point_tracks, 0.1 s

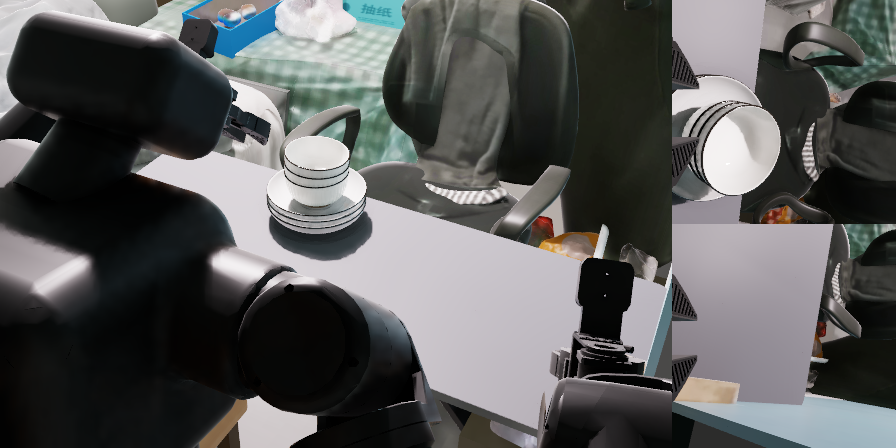R 294 164 979, 21 4 98, 97 12 -21, 25. L -136 -145 1350, 38 21 90, 90 15 -41, 35. Camera 883, 0 -81 -58
0: (596.5, 378.1, 0.862)
1: (566.9, 360.9, 0.984)
2: (606.7, 366.7, 0.974)
10: (214.1, 109.0, 1.242)
11: (266.7, 135.9, 1.339)
12: (237.5, 132.4, 1.362)

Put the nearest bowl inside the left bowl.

0: (596.6, 377.9, 0.862)
1: (566.5, 360.7, 0.984)
2: (607.1, 366.7, 0.974)
10: (212.7, 110.3, 1.241)
11: (265.8, 137.3, 1.337)
12: (235.8, 133.6, 1.361)
